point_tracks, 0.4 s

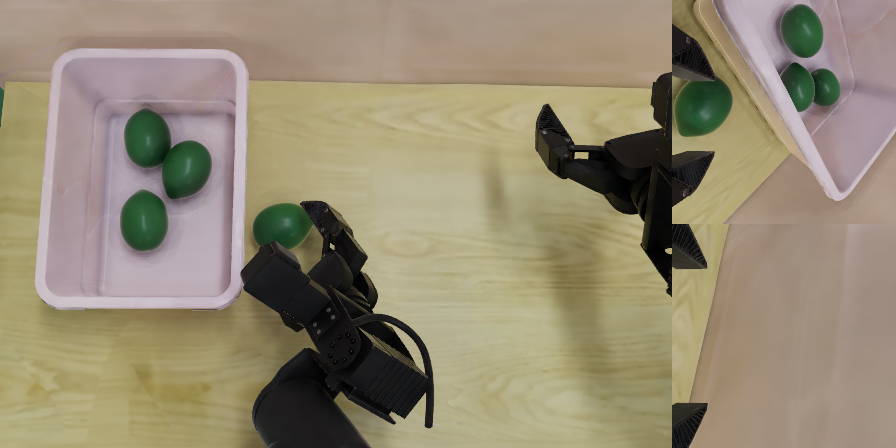R 266 -132 830, -15 -63 76, 98 -20 3, 108. L -52 9 916, -36 -50 79, 68 -72 -15, 65. Camera 971, 0 -22 -98
0: (651.4, 161.0, 0.739)
1: (537.0, 105.7, 0.828)
2: (659.4, 81.0, 0.832)
10: (327.4, 292.5, 0.821)
11: (315.2, 204.2, 0.910)
12: (264.2, 259.3, 0.922)

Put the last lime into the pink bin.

10: (314.5, 291.8, 0.850)
11: (316.7, 197.9, 0.934)
12: (254.3, 260.2, 0.955)
